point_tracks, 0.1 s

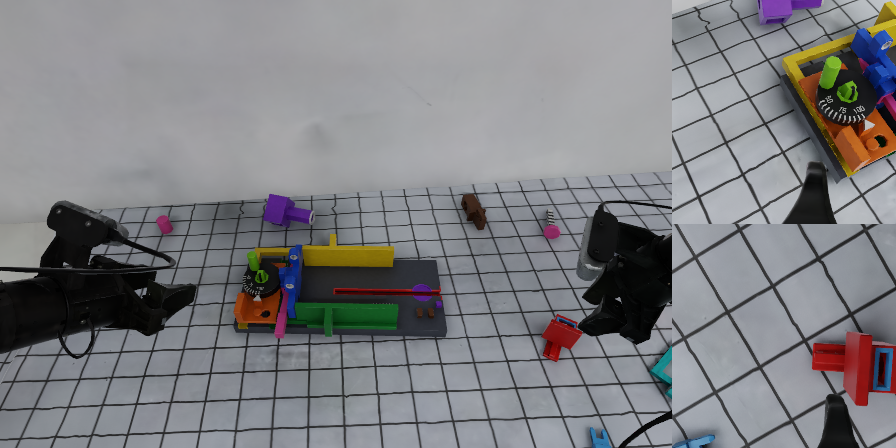R 331 112 536, -23 58 78, 48 -63 61, 43. L -202 72 490, 44 -2 90, 87 28 -41, 59. Camera 577, -4 -69 -72
0: (673.7, 264.2, 0.442)
1: (590.2, 330.0, 0.517)
2: (595.4, 293.0, 0.555)
10: (60.1, 304.9, 0.383)
11: (189.3, 296.5, 0.474)
12: (142.8, 273.6, 0.507)

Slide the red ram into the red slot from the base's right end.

0: (681.3, 266.8, 0.440)
1: (597.2, 331.4, 0.517)
2: (604.1, 293.8, 0.554)
10: (30.7, 313.9, 0.363)
11: (173.5, 309.2, 0.450)
12: (130.1, 277.7, 0.486)
